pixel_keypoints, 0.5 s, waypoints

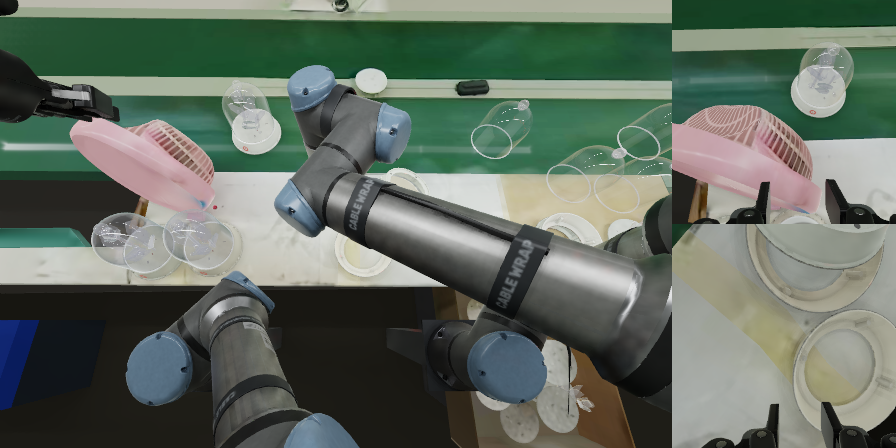R 13 -50 678, 16 51 85, 63 61 -49, 32. L -362 -169 421, 1 -16 99, 100 2 -1, 40. Camera 758, 1 -33 -94

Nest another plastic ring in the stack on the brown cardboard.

R500471645502501620513514630 L170296500281335500245335500
